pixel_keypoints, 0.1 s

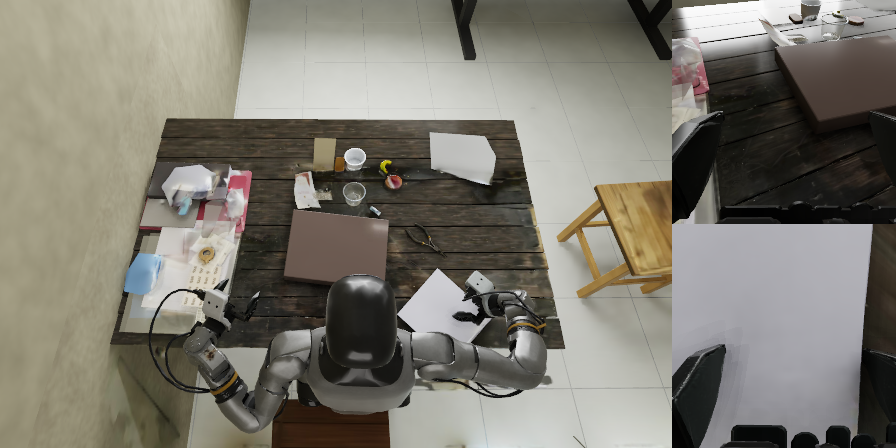R 348 222 1093, -46 22 86, 68 -53 50, 81. L -229 157 976, 38 -65 66, 92 33 -21, 82. Camera 1091, 1 -46 -89

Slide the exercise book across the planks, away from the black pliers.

R663618499618640497638602501 L377657500
